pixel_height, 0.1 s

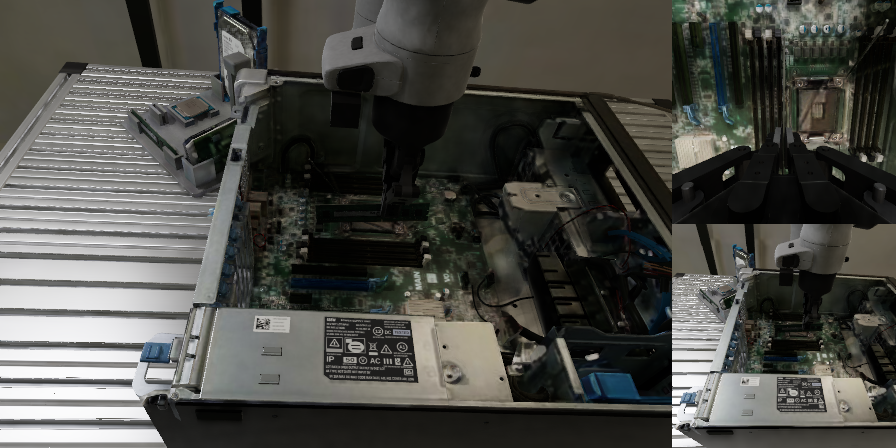R 95 367 389, 2 100 1, 2 -1 100, 3. Camera 465, 6 72 69, 100 -8 0

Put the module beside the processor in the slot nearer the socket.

R389217086499500502498
